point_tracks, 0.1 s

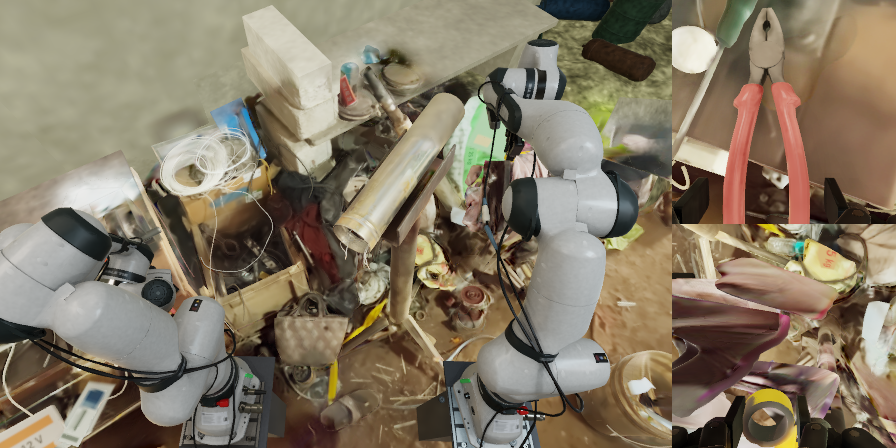R 549 -223 1216, 10 65 76, 15 -76 63, 40. L -568 264 1222, -41 28 87, 60 -64 48, 83. Camera 1195, 0 -51 -86
0: (519.1, 121.7, 1.125)
1: (510.7, 160.0, 1.197)
2: (508.0, 147.7, 1.235)
10: (157.7, 303.1, 1.117)
11: (170.6, 295.0, 1.247)
12: (144.2, 319.0, 1.197)

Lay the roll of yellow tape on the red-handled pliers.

0: (519.5, 120.3, 1.123)
1: (510.1, 154.6, 1.208)
2: (509.2, 150.5, 1.220)
10: (157.2, 302.8, 1.111)
11: (170.2, 294.7, 1.240)
12: (143.8, 318.9, 1.191)
